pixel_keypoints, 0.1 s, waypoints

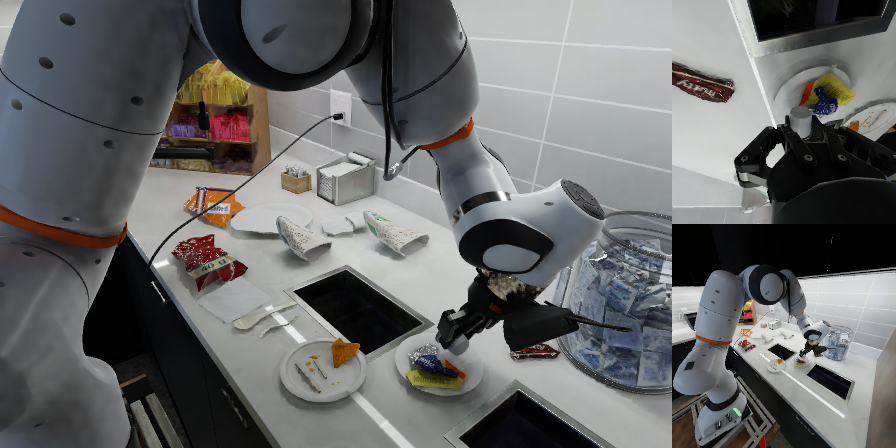R 210 203 772, -28 69 67, -88 8 -46, 42. Camera 574, 0 -90 -44

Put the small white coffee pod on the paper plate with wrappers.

R655617498624676484614679507
